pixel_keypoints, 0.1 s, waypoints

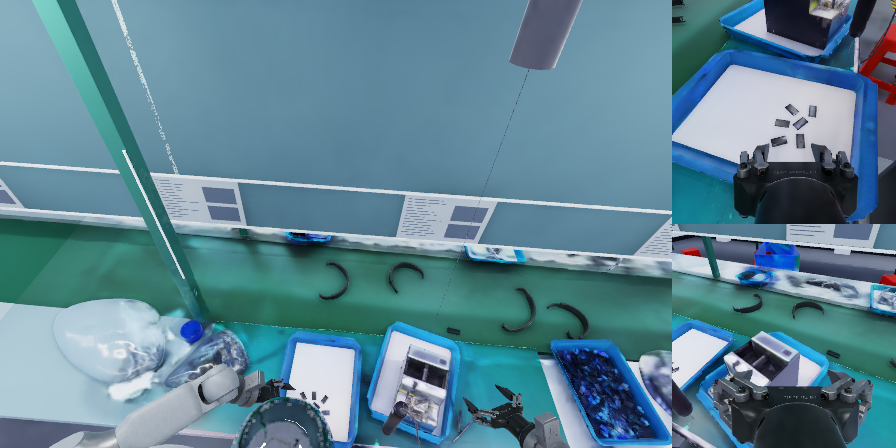R 396 462 962, -28 -15 95, 95 -21 25, 102. L -134 573 1137, 62 44 64, 21 70 -68, 61. Camera 1272, 3 -70 -71

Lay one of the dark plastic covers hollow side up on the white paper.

L440759500466777514464755493
